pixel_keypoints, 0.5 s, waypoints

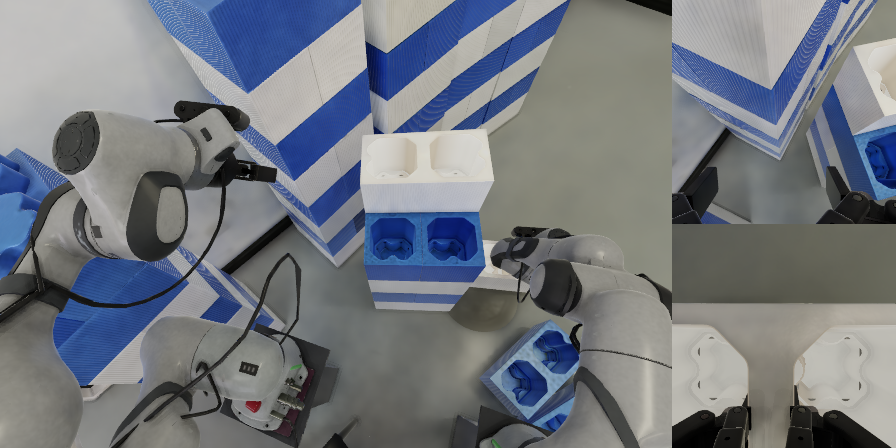R 688 150 1237, 17 31 94, 98 7 -20, 28. L -166 -107 670, 31 -6 95, 93 20 -29, 88. Camera 1468, -16 -42 -89

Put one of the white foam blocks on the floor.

R688550517674558513680558518
